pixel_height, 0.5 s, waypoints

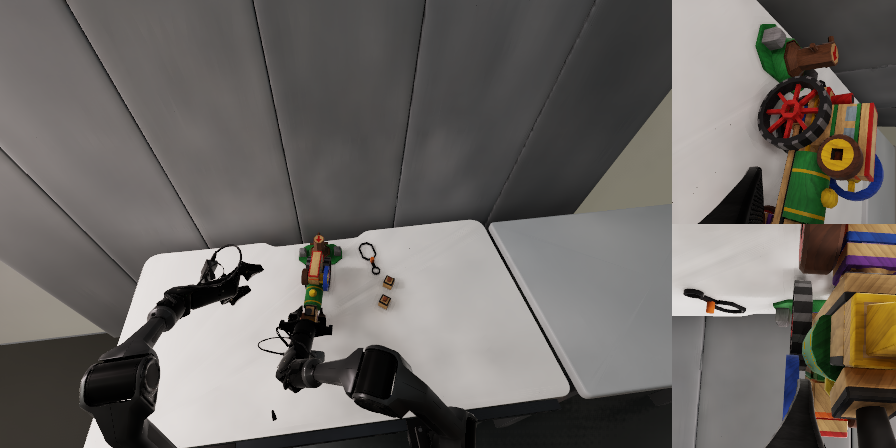R -97 880 418, 11 48 87, -99 0 12, 53. L -264 805 488, 59 53 61, 52 -83 22, 90. Camera 1007, -2 76 65, 100 3 0

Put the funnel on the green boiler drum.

R310311127499500502447 L252279202500500500501
